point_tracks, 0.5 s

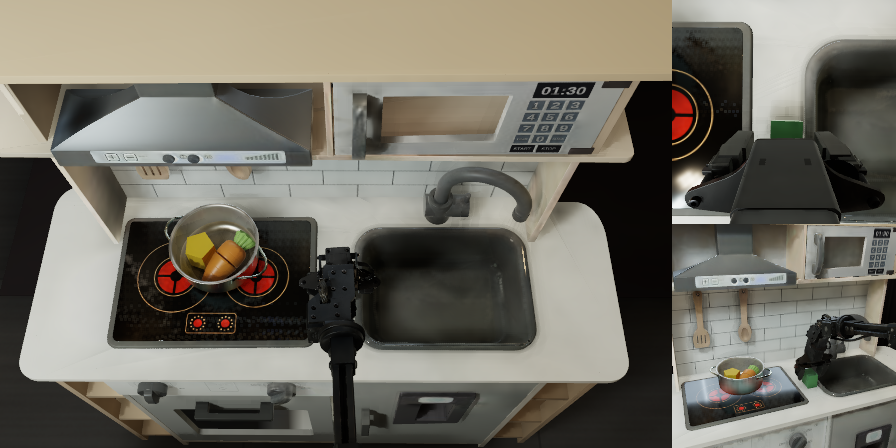R 5 81 900, 1 12 99, 100 -1 -1, 49. Camera 869, -2 -46 -89
0: (339.2, 281.3, 0.781)
1: (313.6, 284.8, 0.900)
2: (365.6, 284.6, 0.900)

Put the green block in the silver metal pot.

0: (339.4, 282.4, 0.791)
1: (329.7, 286.2, 0.910)
2: (349.8, 286.1, 0.910)
